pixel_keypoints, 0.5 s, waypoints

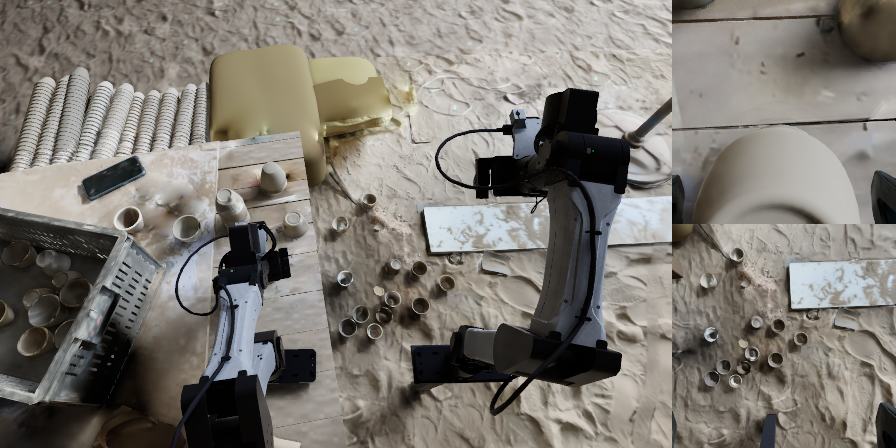R 308 -78 696, 1 -1 100, 100 -2 -1, 98. L -177 92 905, -6 -4 100, 99 -13 5, 93. Camera 892, -2 -47 -88

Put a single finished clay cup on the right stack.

L420526474459521472408518483
